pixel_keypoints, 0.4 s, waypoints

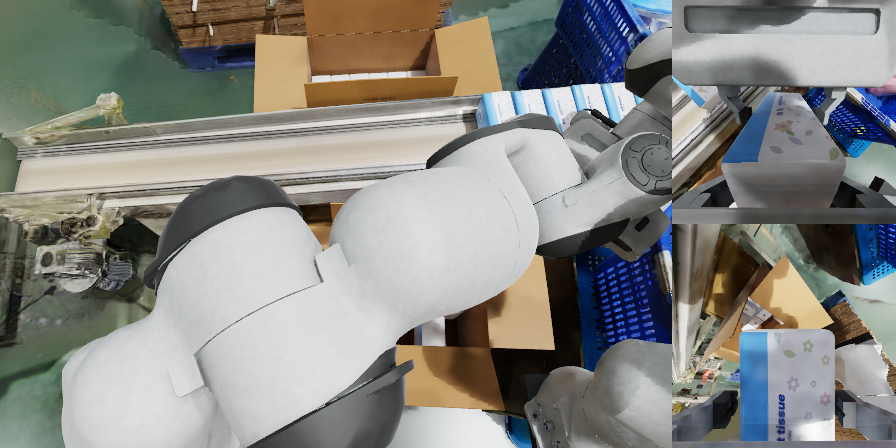R 427 -43 776, -55 74 39, 70 66 -27, 78. L 387 -15 732, 20 17 96, 70 66 -26, 47. Camera 906, -3 -35 -94

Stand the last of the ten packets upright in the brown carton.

R813340483732402485780455485 L745471514734515513702480511
